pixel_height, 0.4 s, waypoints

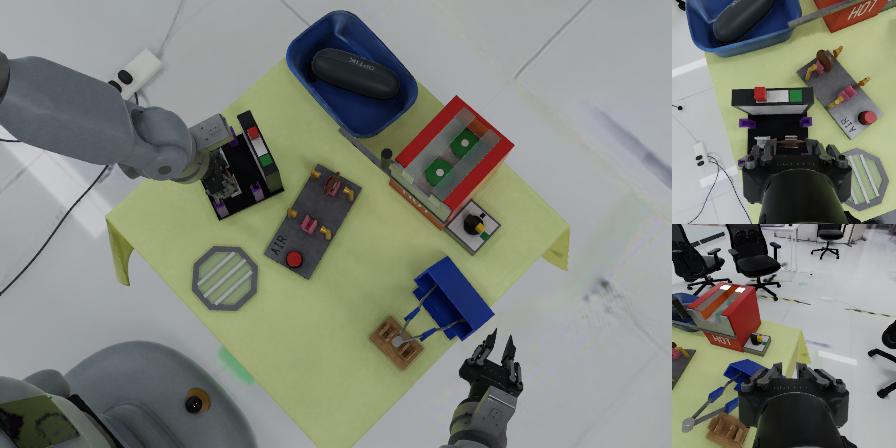R 261 1257 102, 33 67 67, 90 1 -44, 22. L -186 1358 390, 23 97 12, 42 1 -91, 49. Camera 1448, 0 98 22, 100 0 0

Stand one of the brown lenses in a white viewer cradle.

R502336192500500500501 L232179079500500500490
